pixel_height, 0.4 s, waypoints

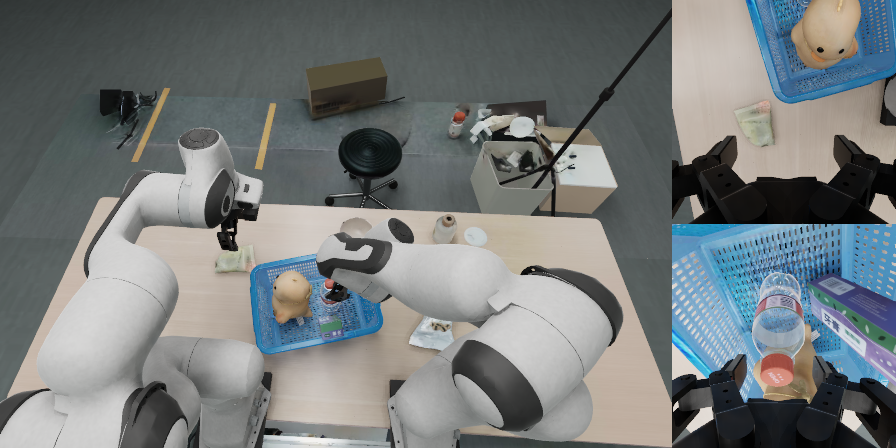R -23 979 433, -48 88 2, -5 0 -100, 60. L -253 816 502, -2 100 1, -7 1 -100, 85. Camera 1143, -1 84 54, 100 1 0

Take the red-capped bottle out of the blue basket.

R329283162500500501460
